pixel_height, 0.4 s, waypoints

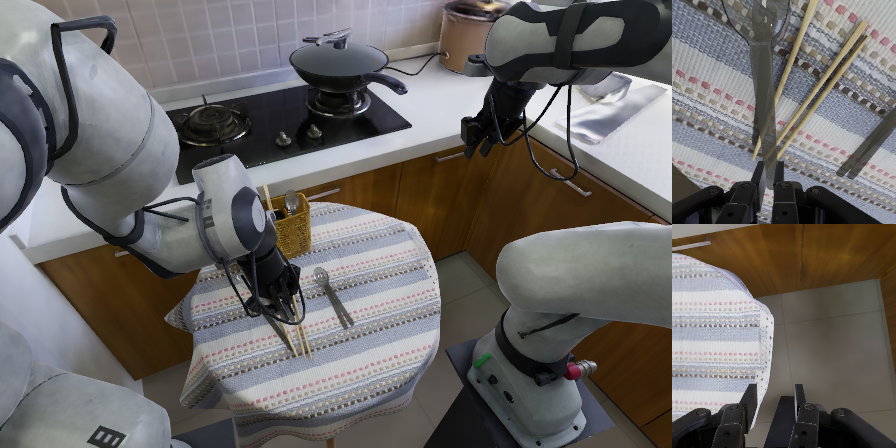R 301 486 669, -12 99 12, 95 8 31, 35. L -103 704 406, 27 94 -22, 66 -1 75, 11. Camera 791, 0 73 68, 100 0 0

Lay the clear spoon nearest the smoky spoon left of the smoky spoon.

R477151304500500500499 L247334070499502502489
